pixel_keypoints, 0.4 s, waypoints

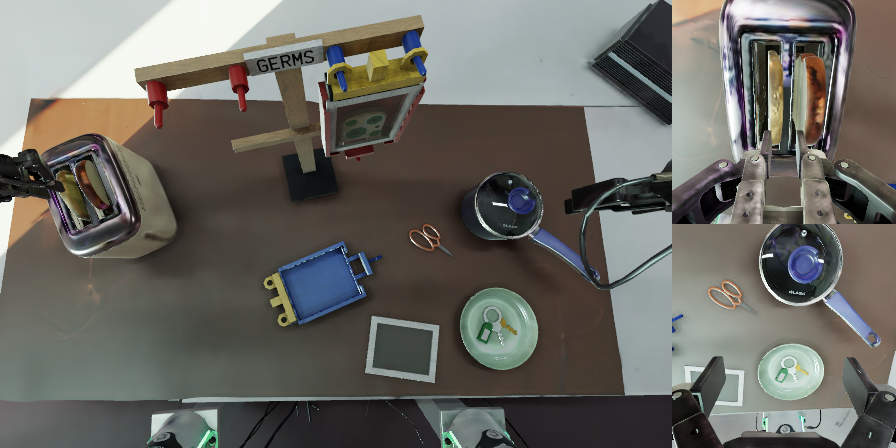R 381 -23 409, 3 14 99, 100 1 -3, 88. L -517 -62 507, -1 14 99, 88 -46 7, 24. Camera 763, 2 -15 -99

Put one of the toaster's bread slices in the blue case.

R859443500721476500801476500 L132407508223434507196453504
